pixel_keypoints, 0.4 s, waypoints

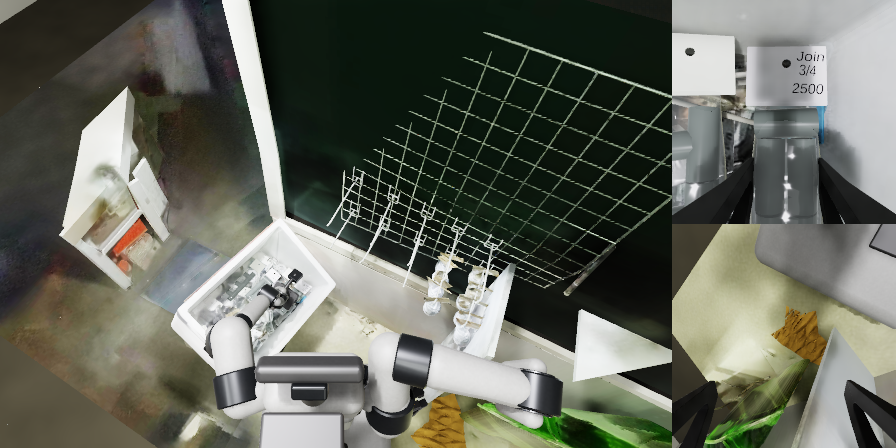R 194 500 1147, 7 81 59, -36 -53 77, 89. L -174 287 1579, 26 23 94, 80 50 -34, 42. Camera 1822, 0 -50 -86

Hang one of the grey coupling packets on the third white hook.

R569725500 L442601453461608458451597456
